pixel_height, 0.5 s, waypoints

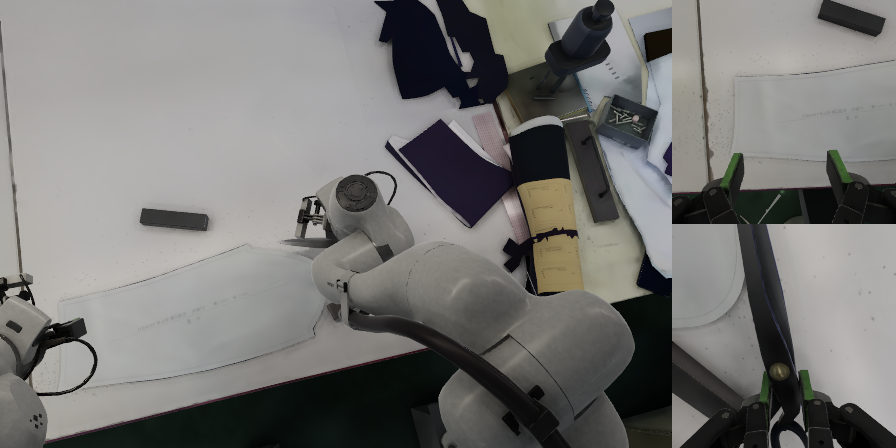R 34 1198 303, 0 100 1, 15 -1 99, 27. L -484 980 93, -6 95 31, 97 -1 23, 77. Camera 1267, 0 96 28, 100 0 0

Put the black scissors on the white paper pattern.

R279270073499495499473 L034332154469502494486
